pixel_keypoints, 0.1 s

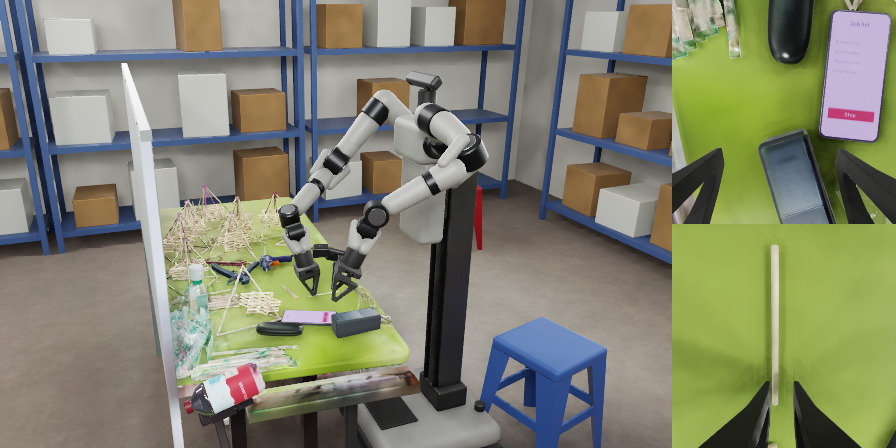R -72 210 1844, 24 94 23, 25 17 -95, 14. L -2 183 1594, -44 86 25, -2 -29 96, 72. Camera 849, 0 -94 -34

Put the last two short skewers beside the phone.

R467545500475596502478601498 L519545500499590502500612497
